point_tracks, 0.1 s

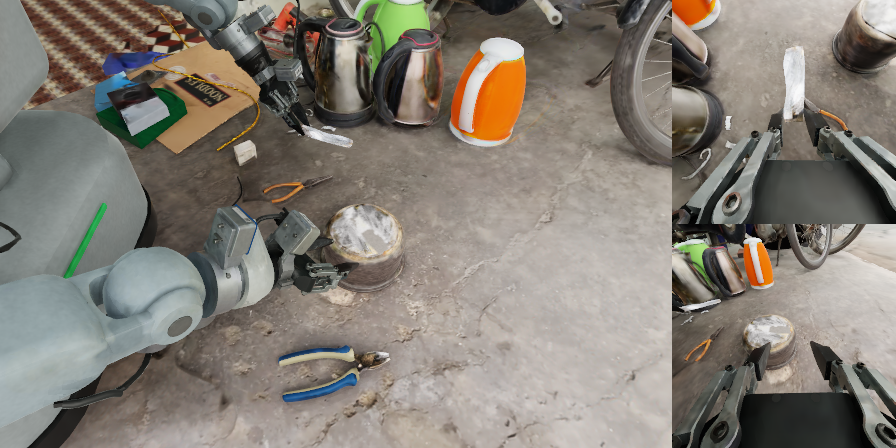R 8 45 674, 66 -9 74, 64 57 -51, 59. L -70 -210 955, 54 69 47, -34 70 -63, 28. Camera 689, 0 -66 -75
0: (281.9, 265.9, 0.585)
1: (325.0, 238.6, 0.694)
2: (358.4, 269.7, 0.654)
10: (269.4, 80.4, 0.898)
11: (299.2, 133.5, 0.940)
12: (307.7, 121.1, 0.970)

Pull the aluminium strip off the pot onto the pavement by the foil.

0: (281.7, 267.1, 0.583)
1: (324.7, 239.5, 0.693)
2: (358.6, 271.2, 0.652)
10: (261.7, 88.0, 0.950)
11: (294.5, 132.2, 1.007)
12: (296.7, 127.1, 1.020)
